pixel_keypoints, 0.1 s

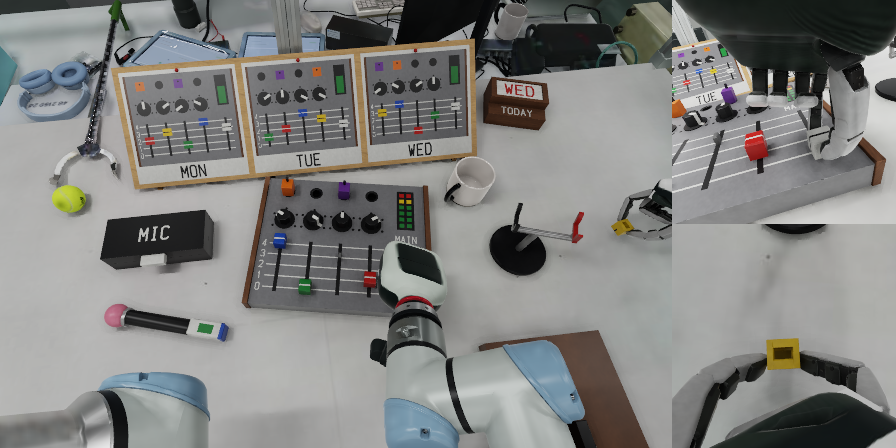R 641 5 806, -49 49 72, -21 -87 44, 24, tips 26 107 204, 29 146 205, 11 102 144, -14 105 142, -31 108 141. L 147 142 736, 0 46 89, 7 -89 46, 25, tips -29 98 211, -31 139 211, -14 98 148, 10 103 143, 26 109 141. Camera 779, 0 -46 -89

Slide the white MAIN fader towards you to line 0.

R849459500791512504784494497t500499501i500500500 L585575500572579509572632491t500500500i499503501l500500500
